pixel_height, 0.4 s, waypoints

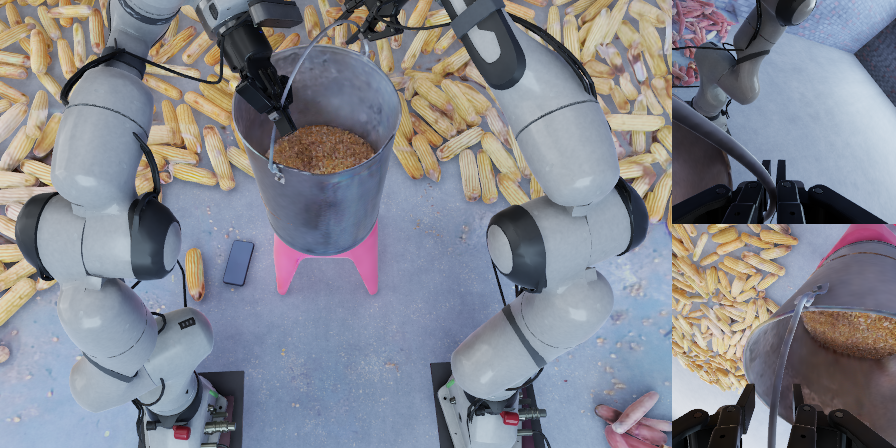R 13 759 842, -61 79 1, 51 40 -76, 35. L -86 762 627, 46 46 -76, -43 -63 -65, 8. Camera 1521, -1 86 51, 100 1 0

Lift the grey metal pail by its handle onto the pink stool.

R348031760499500500484 L280134754499505503515
